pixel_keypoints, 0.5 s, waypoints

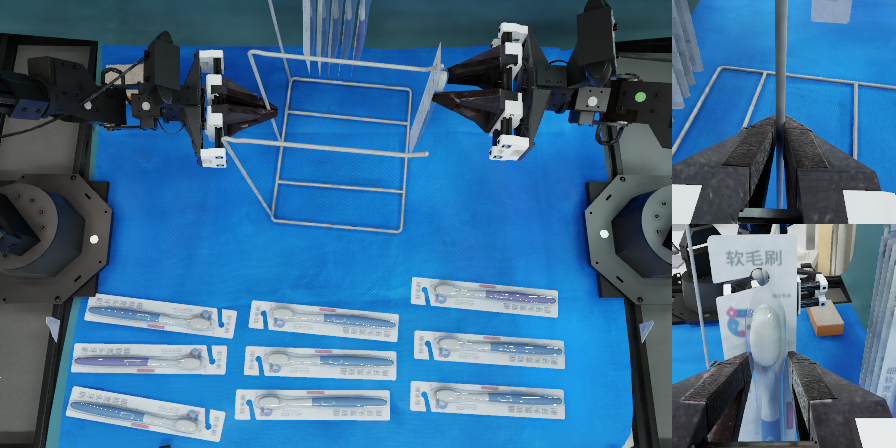R 123 -158 577, -100 -8 3, 9 -96 25, 19. L -92 -157 688, 98 -3 20, 7 97 -21, 2. Camera 768, 1 -24 -97

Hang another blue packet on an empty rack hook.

R700314514598317517598288511 L344329500434340501434322499
